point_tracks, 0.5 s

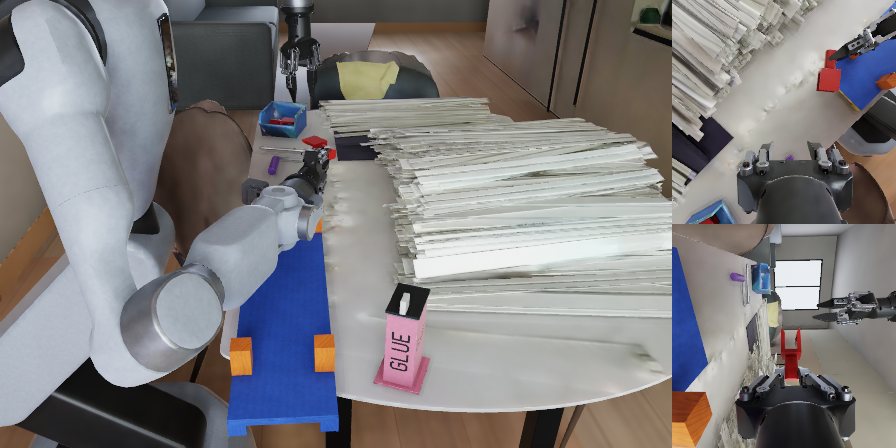R -18 -143 1205, 25 -48 84, 1 -87 -49, 20. L -74 -284 1310, 3 89 46, -65 37 -67, 54. Camera 604, 1 -88 -48
0: (310.0, 177.5, 1.104)
1: (327.1, 162.3, 1.215)
2: (327.1, 144.1, 1.195)
10: (299.7, 39.1, 1.254)
11: (291.0, 98.9, 1.285)
12: (313.9, 91.5, 1.335)

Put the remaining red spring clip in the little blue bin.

0: (309.9, 177.5, 1.104)
1: (327.1, 159.2, 1.212)
2: (327.1, 147.5, 1.199)
10: (311.0, 61.4, 1.162)
11: (297.9, 124.4, 1.198)
12: (325.6, 116.4, 1.242)
